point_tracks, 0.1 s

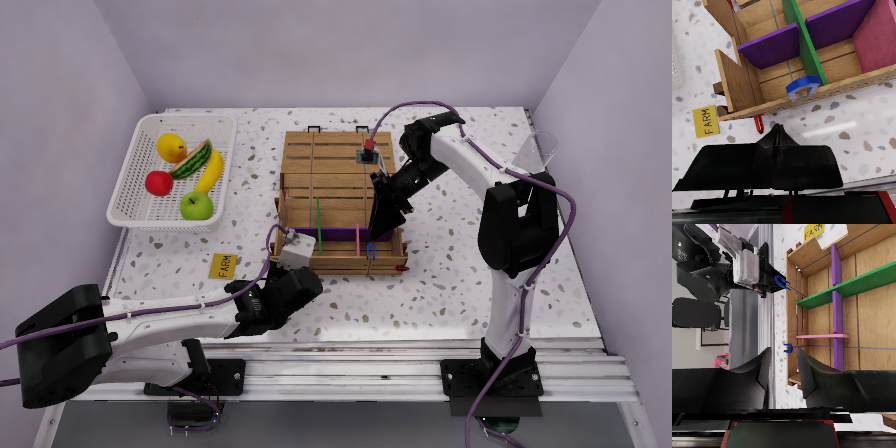R 77 7 794, -79 58 19, 0 -31 95, 41. L -106 123 854, 9 -35 93, 96 29 2, 0. Camera 850, 0 -50 -87
0: (421.6, 192.8, 0.771)
1: (374.5, 232.3, 0.765)
2: (371.8, 222.9, 0.823)
10: (275.8, 309.6, 0.742)
11: (292.7, 280.6, 0.854)
12: (284.1, 278.0, 0.854)

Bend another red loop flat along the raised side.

0: (421.6, 192.7, 0.771)
1: (374.5, 232.3, 0.764)
2: (371.7, 222.7, 0.824)
10: (274.4, 308.7, 0.743)
11: (291.3, 279.7, 0.855)
12: (282.7, 277.1, 0.854)
